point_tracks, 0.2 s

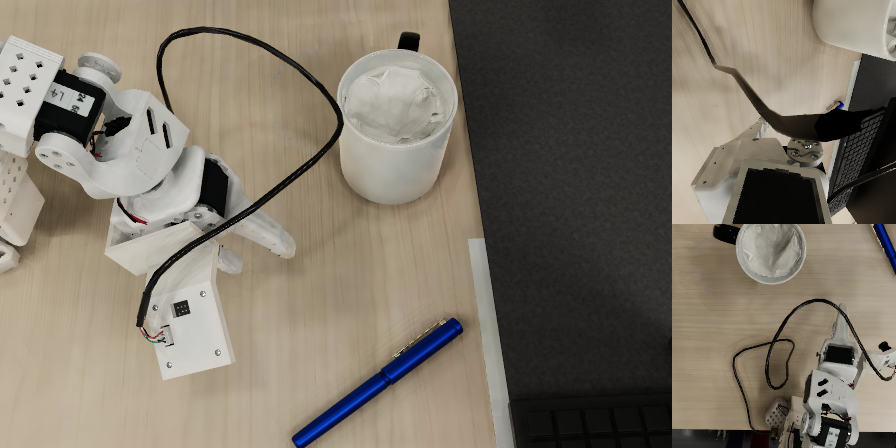R -57 20 523, 48 50 72, 88 -24 -41, 33. Camera 528, 0 -46 -89
0: (131.8, 151.1, 0.436)
1: (219.1, 262.1, 0.534)
2: (284.8, 244.6, 0.512)

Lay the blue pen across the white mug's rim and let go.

0: (182.2, 177.6, 0.424)
1: (257.2, 289.9, 0.521)
2: (326.9, 272.1, 0.502)
